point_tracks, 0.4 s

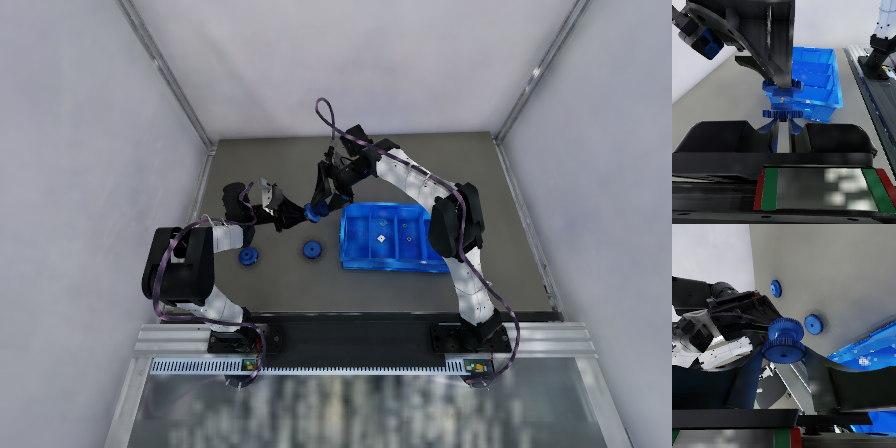R -41 -57 818, -76 42 50, 61 22 76, 61. L -88 -29 835, 98 -15 11, 18 86 -48, 12. Camera 855, -4 -48 -87
0: (355.0, 183.9, 0.759)
1: (312.0, 200.2, 0.787)
2: (330.5, 208.0, 0.849)
10: (264.4, 220.0, 0.822)
11: (306.6, 218.6, 0.827)
12: (305.2, 209.4, 0.842)

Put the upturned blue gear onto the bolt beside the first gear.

0: (352.6, 185.4, 0.766)
1: (314.8, 203.8, 0.809)
2: (324.0, 207.7, 0.840)
10: (264.2, 219.9, 0.822)
11: (306.2, 216.8, 0.830)
12: (305.3, 211.0, 0.840)
